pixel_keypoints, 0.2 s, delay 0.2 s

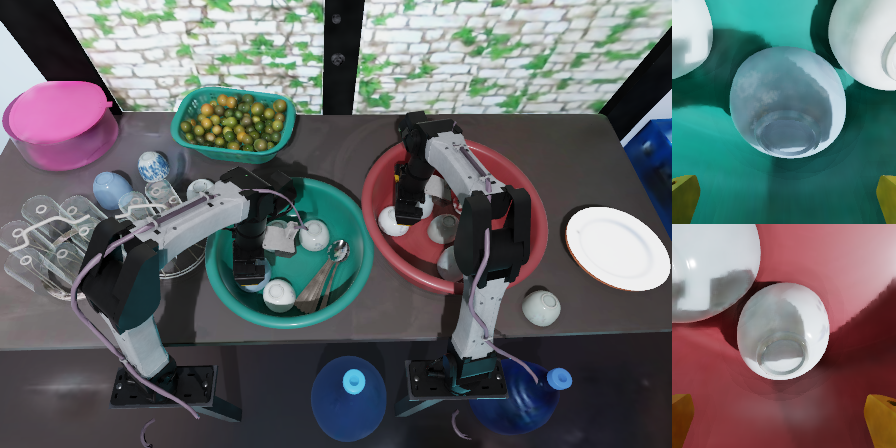R 160 -52 949, -13 48 87, -6 87 -49, 87. L -196 73 872, -22 52 82, 15 85 -50, 93. Camera 891, 2 -50 -86

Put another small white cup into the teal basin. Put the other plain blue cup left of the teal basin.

R578428512563444512564502507 L415508500414586498412514502
